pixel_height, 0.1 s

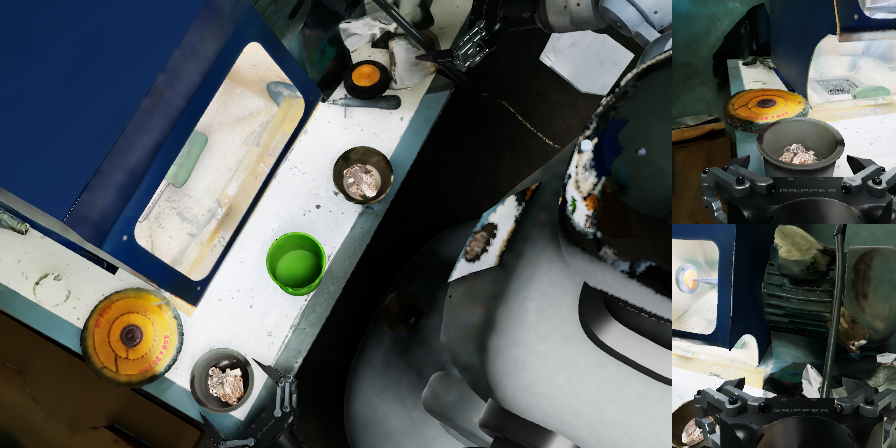R 117 994 525, -81 57 16, 21 3 98, 103. L -158 1172 50, -67 38 64, 69 -1 72, 103. Camera 1197, 0 97 24, 100 0 0

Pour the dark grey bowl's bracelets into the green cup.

L224382021500500500500
